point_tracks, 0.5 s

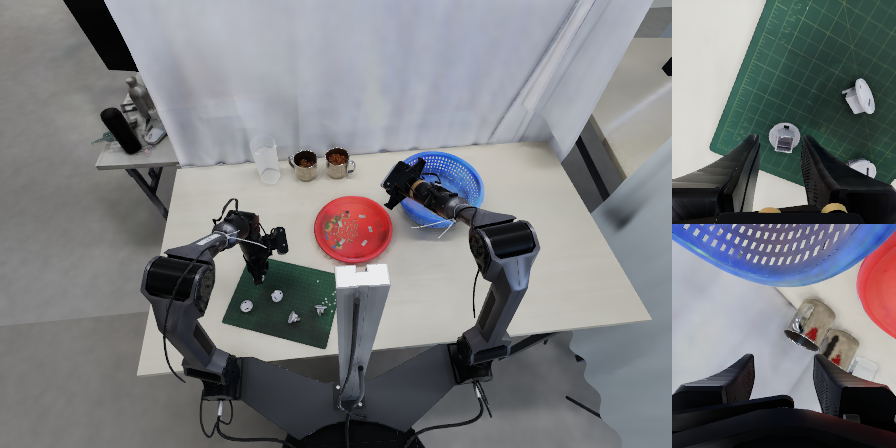R 165 -139 1036, -38 -38 84, -58 81 9, 49. L -210 119 992, 2 53 85, 19 83 -53, 33. Camera 972, 0 -53 -85
0: (414.9, 188.8, 0.935)
1: (398.6, 167.5, 1.033)
2: (384.7, 186.5, 1.039)
10: (252.5, 245.7, 0.891)
11: (262.5, 274.5, 0.978)
12: (261.1, 257.7, 1.006)

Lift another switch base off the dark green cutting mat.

0: (413.5, 189.4, 0.932)
1: (396.4, 167.6, 1.029)
2: (382.4, 187.2, 1.035)
10: (246.4, 250.3, 0.890)
11: (255.7, 279.2, 0.977)
12: (255.7, 261.8, 1.006)
